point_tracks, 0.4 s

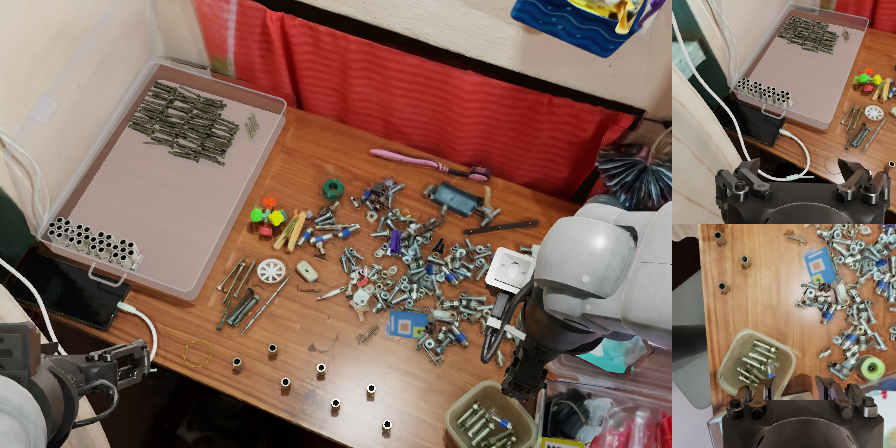R 213 180 837, 0 49 87, 41 -80 44, 47. L -255 129 752, -5 -10 99, 100 -3 5, 89. Camera 914, 0 -49 -87
0: (540.9, 340.2, 0.732)
1: (506.4, 400.3, 0.822)
2: (523.2, 349.9, 0.852)
10: (60.3, 380.7, 0.633)
11: (149.9, 343.0, 0.755)
12: (46.3, 346.6, 0.749)

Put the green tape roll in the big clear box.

0: (554.6, 313.2, 0.752)
1: (513.4, 368.4, 0.847)
2: (525.4, 317.3, 0.875)
